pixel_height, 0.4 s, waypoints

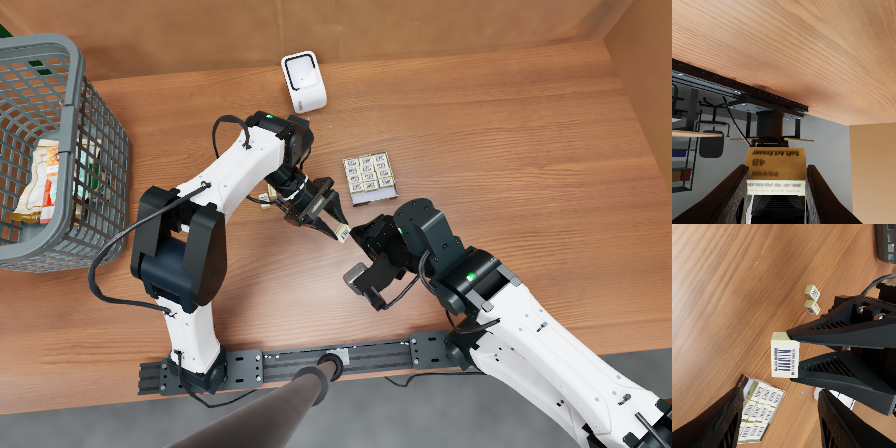R 38 658 191, -61 68 40, -54 -73 42, 41. L -5 682 218, 65 59 -48, 58 2 81, 31. Camera 824, -1 95 32, 100 1 0

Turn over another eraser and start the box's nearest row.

R359237168507499501501 L339227152500498498494
